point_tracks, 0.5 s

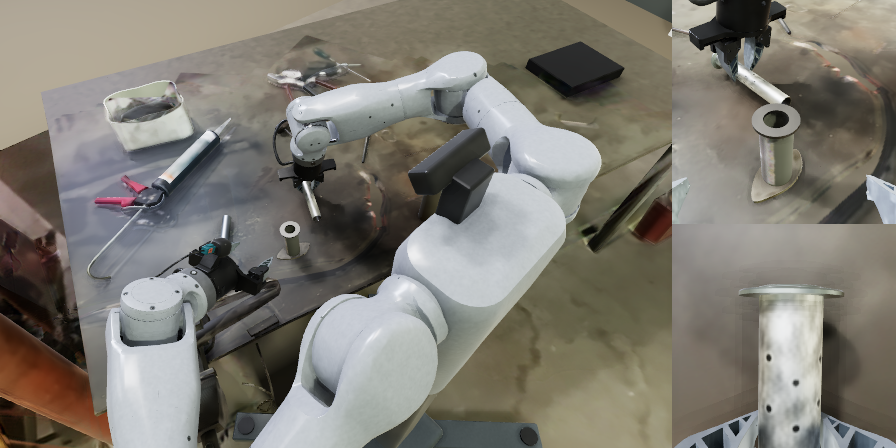R -76 -91 1093, -6 47 88, 96 -23 18, 23. L -160 60 800, 38 -31 87, 90 36 -26, 75. Camera 840, 0 -61 -80
0: (306.9, 161.8, 0.988)
1: (299.1, 191.1, 1.089)
2: (314.9, 187.6, 1.097)
10: (212.6, 282.7, 0.696)
11: (273.8, 264.8, 0.788)
12: (231.8, 246.1, 0.813)

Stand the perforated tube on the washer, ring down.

0: (318.7, 152.0, 0.942)
1: (300.7, 185.2, 1.031)
2: (309.6, 179.9, 1.048)
10: (212.5, 282.7, 0.696)
11: (273.7, 264.7, 0.788)
12: (232.0, 246.2, 0.813)
